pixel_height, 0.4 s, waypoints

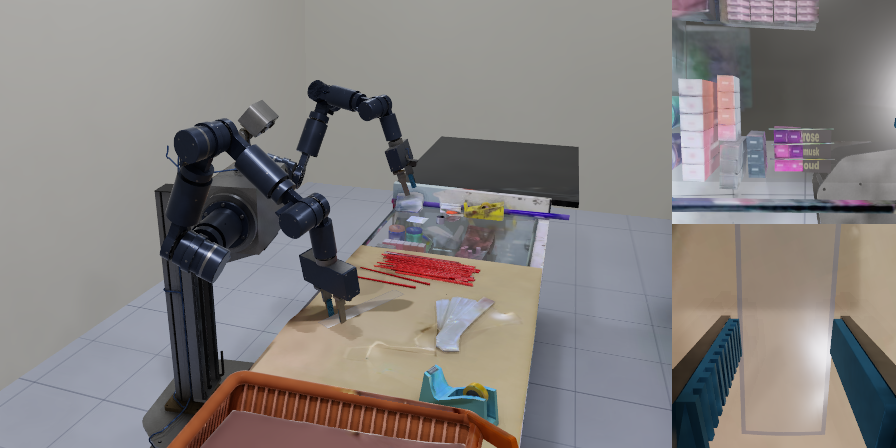R 1 742 1373, 15 98 13, 67 0 -74, 37. L 259 620 2068, 32 94 -12, -34 0 -94, 92. Base. Head -1 43. Camera 799, 0 34 94, 100 0 0

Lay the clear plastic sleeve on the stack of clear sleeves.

R348295101499501500482 L410188179500500500501 B500500500 E500499
